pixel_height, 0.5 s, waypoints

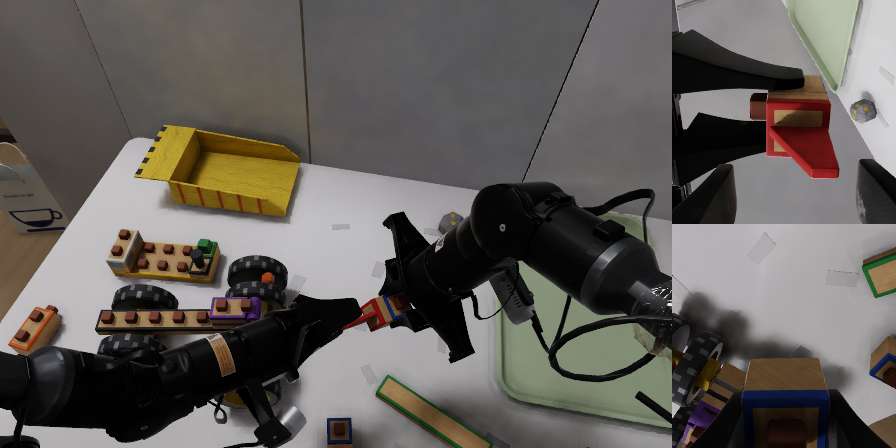R 70 517 290, -37 92 15, 39 30 -87, 31. L 5 503 263, 84 26 48, -35 93 11, 50. Camera 693, 0 78 62, 100 0 0

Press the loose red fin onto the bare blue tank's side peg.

R386304154495499491469 L312306192457477489501
